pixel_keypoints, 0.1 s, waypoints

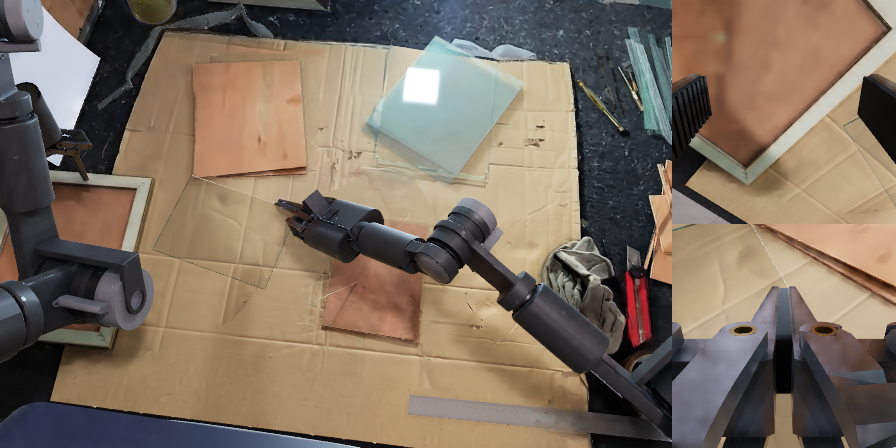R -83 -26 1029, -62 -22 75, 68 -63 37, 0. L -414 -52 944, -3 49 87, 82 -49 30, 74. Camera 975, 0 -44 -90

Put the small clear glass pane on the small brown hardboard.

R494508498447497501454484501 L192376500254427500194472500
